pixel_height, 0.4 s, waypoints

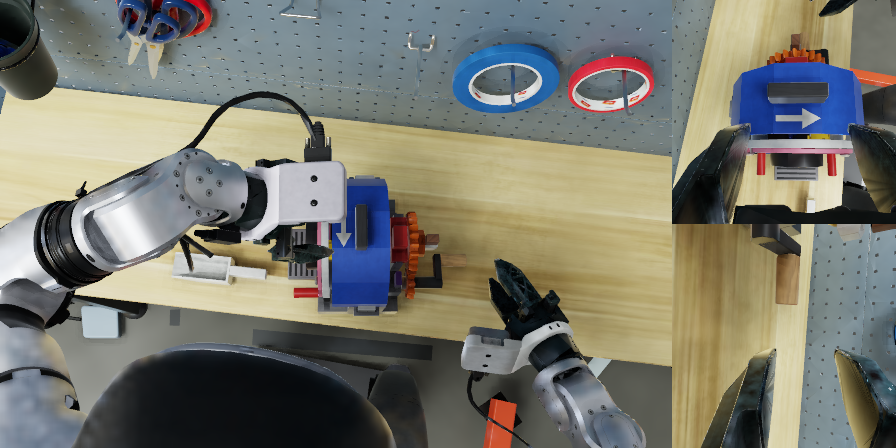R 192 708 104, -35 47 81, -1 -87 50, 33. L -11 577 142, 62 78 5, 0 6 -100, 58. Camera 811, 0 97 23, 100 0 0

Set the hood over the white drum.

R513277107500501500501 L323220234500500500501
